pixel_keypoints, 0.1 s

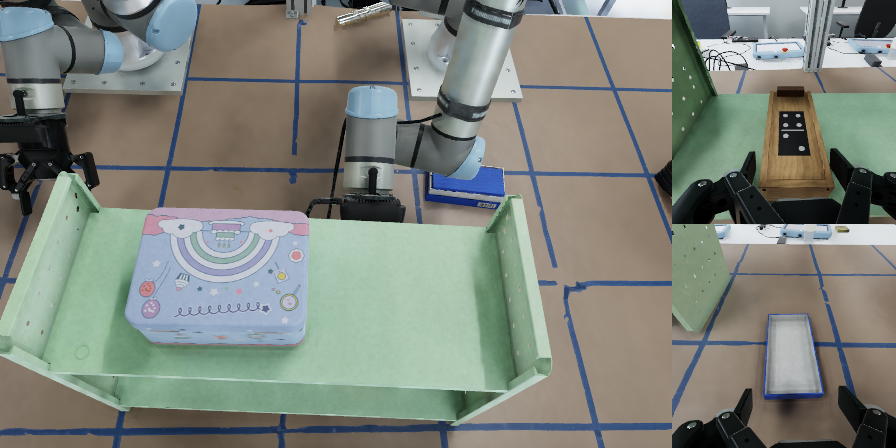R -481 -16 849, 0 96 27, -100 2 -6, 88. L 42 125 753, -4 100 5, -100 -4 -3, 80. Camera 807, 5 -49 -87

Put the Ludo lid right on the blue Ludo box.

R210381500256485500188487500 L531481513497595513558598513
